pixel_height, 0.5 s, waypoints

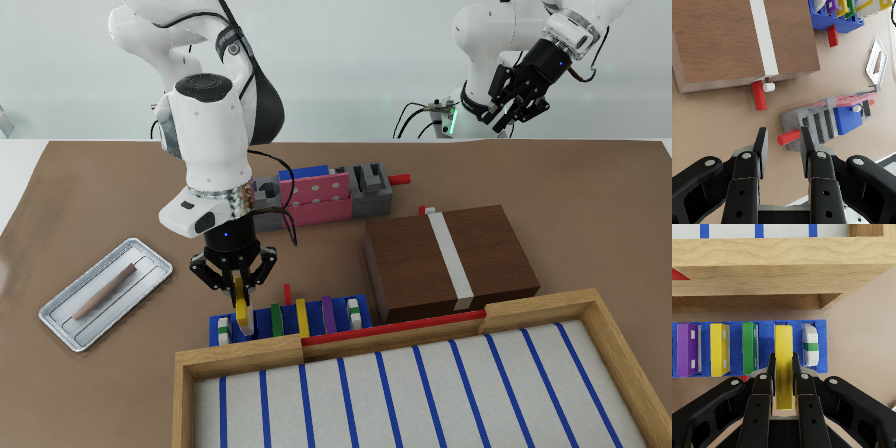R -153 677 364, 3 93 -36, -99 -2 -14, 17. L 308 605 708, -59 72 -37, -79 -60 8, 30. Camera 860, 0 80 60, 100 0 0

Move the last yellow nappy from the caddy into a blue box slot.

R243306173499497498483 L494122255500499500499
